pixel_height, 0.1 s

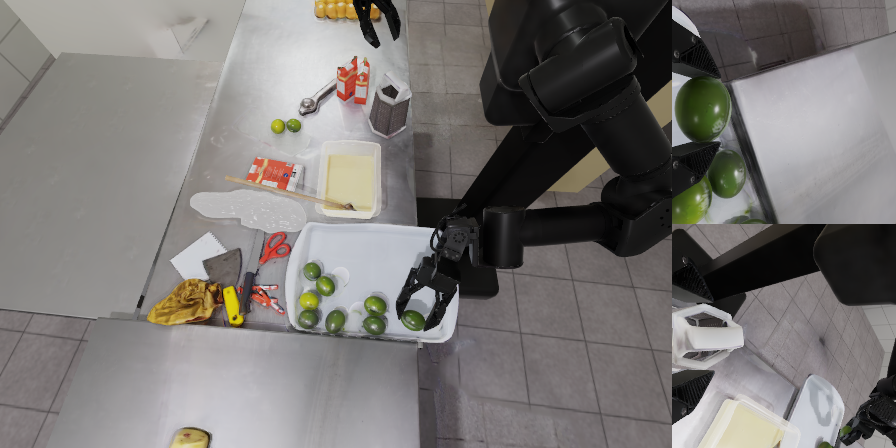R 143 581 875, 41 64 -65, -85 1 -53, 62. L 180 785 121, -30 71 -63, -90 0 43, 59. Camera 857, -1 90 44, 100 1 0

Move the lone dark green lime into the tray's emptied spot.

R387041276500500500499 L414320086499500500488
